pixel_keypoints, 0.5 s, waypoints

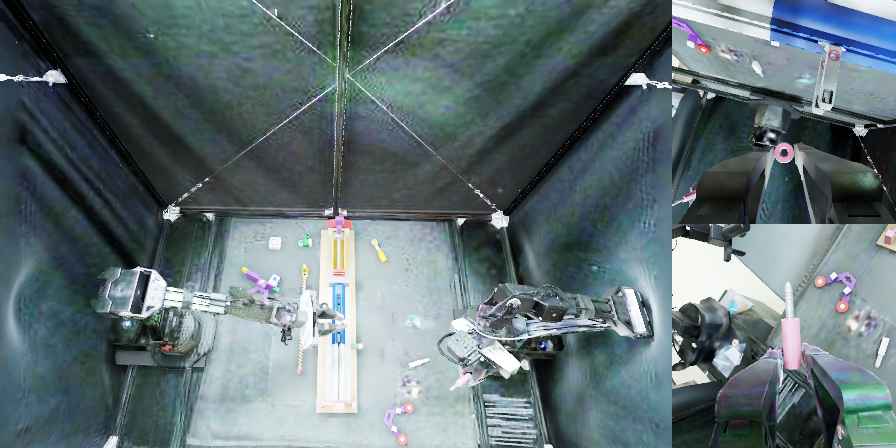R 294 333 830, -25 89 38, -54 -45 71, 12. L 15 268 1018, 85 26 46, -11 -77 63, 16. Camera 1216, 2 -45 -89

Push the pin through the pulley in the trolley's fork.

R642653501619722498613711491 L460630521500633513499643526
